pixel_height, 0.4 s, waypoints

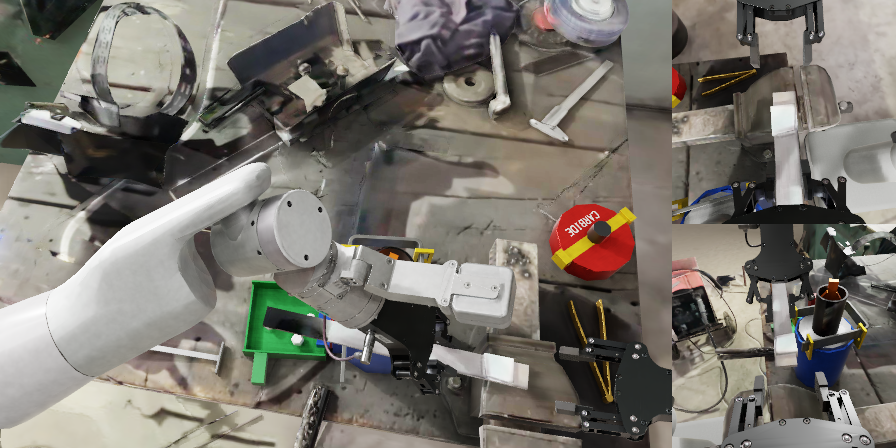R 238 606 140, -91 34 23, 25 0 97, 48. L 112 614 169, 65 74 -16, -23 0 -97, 23. Camera 879, 0 89 46, 100 0 0

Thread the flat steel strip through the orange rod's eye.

R575381274500500500501 L450356265500501500477
